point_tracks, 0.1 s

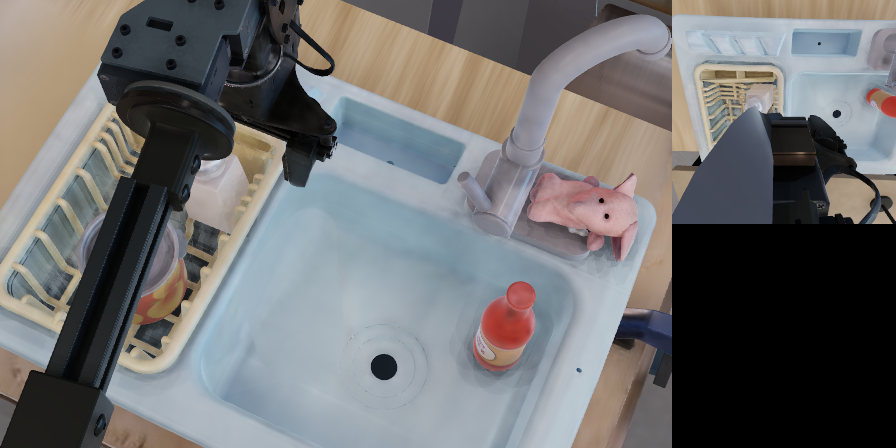R -48 -47 634, 0 40 92, 91 37 -16, 49. Camera 708, 0 -40 -92
0: (237.1, 25.6, 0.524)
1: (201.5, 121.4, 0.639)
2: (308.0, 163.9, 0.628)

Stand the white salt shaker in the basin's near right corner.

0: (177.1, 8.0, 0.539)
1: (149.1, 106.9, 0.654)
2: (256.5, 147.0, 0.643)
